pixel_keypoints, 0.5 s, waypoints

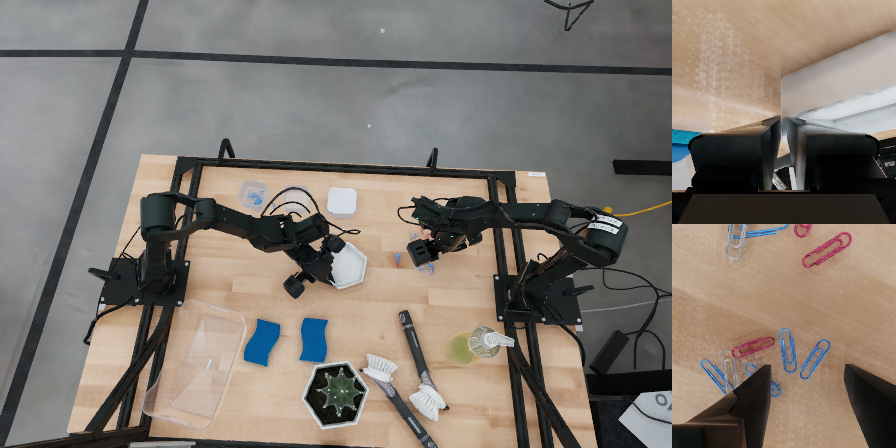R 272 77 1081, -2 39 92, 93 -34 16, 38. L -15 149 1056, 58 64 50, 67 -72 16, 4. Camera 1052, 2 -39 -92

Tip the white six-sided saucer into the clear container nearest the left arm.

R613519500592547500610538499 L465541488500572490487593487
